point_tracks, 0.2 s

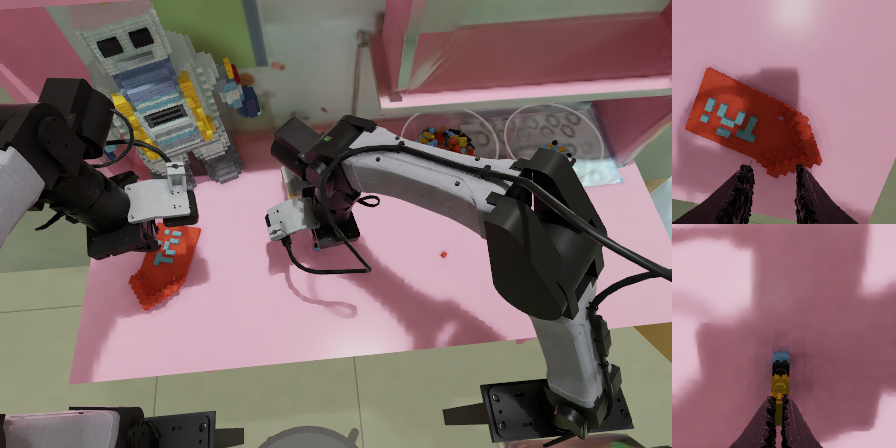R -19 23 726, -12 47 87, -30 -86 42, 6. L -259 21 594, 13 40 91, 28 86 -42, 24. Camera 704, 0 -43 -90
0: (333.4, 201.0, 0.621)
1: (327.3, 244.1, 0.720)
2: (322.9, 231.0, 0.731)
10: (94.2, 200.5, 0.485)
11: (151.5, 253.0, 0.585)
12: (148.4, 225.4, 0.603)

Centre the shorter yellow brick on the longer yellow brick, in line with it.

0: (333.4, 201.0, 0.621)
1: (328.8, 248.8, 0.717)
2: (321.4, 226.5, 0.735)
10: (94.3, 200.5, 0.485)
11: (151.5, 253.3, 0.585)
12: (148.4, 225.2, 0.603)
